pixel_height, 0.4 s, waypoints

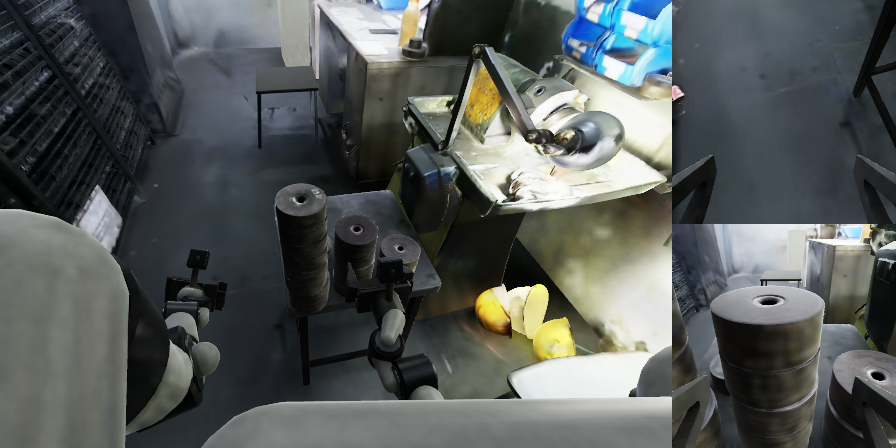R 96 546 446, -20 5 98, 98 0 20, 88. L -316 724 505, -12 66 74, 98 18 0, 89. Base. Camera 723, 3 69 72, 100 -4 0

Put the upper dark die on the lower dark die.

R410277100489500498502 L202287000 B500500500
